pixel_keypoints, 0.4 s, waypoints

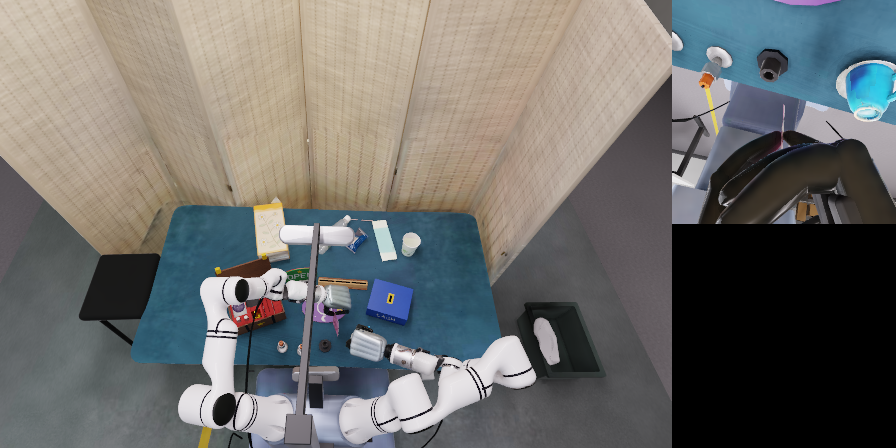R 78 384 1208, -15 37 92, -98 -16 -10, 28, tips -23 102 114, -42 124 138, -43 79 93, -54 79 74, -68 84 61. L -6 322 1302, -8 92 39, 97 -2 26, 1, tips 25 101 108, 51 106 129, 49 78 87, 63 78 74, 72 83 55. Camera 1402, 2 -56 -83

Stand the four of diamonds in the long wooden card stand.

R531679493528679497517678496i500500500r500500500 L511598497510642491507642493t500500501i500500500
